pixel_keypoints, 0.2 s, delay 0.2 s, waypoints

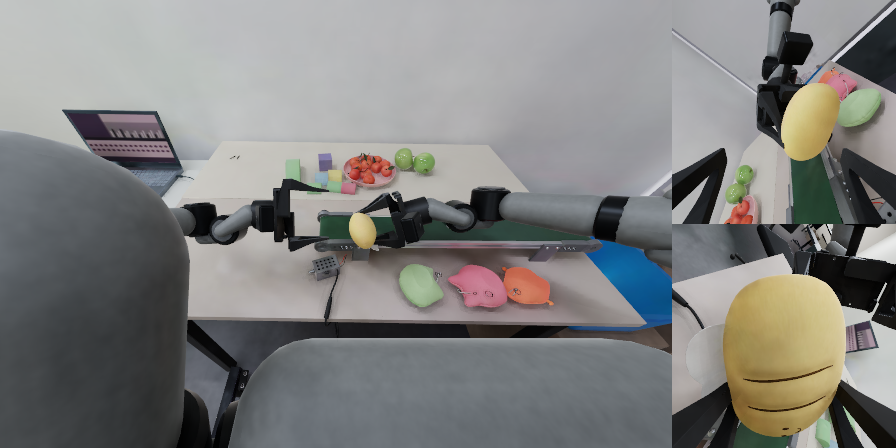R 59 7 508, -94 27 20, -31 -93 -20, 61. L -25 -18 470, 100 1 0, -1 99 11, 90. Base. Camera 515, 0 -70 -72

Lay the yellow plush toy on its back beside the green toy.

R579476443542543499521507503 L414486499474529500474443499 B500500501
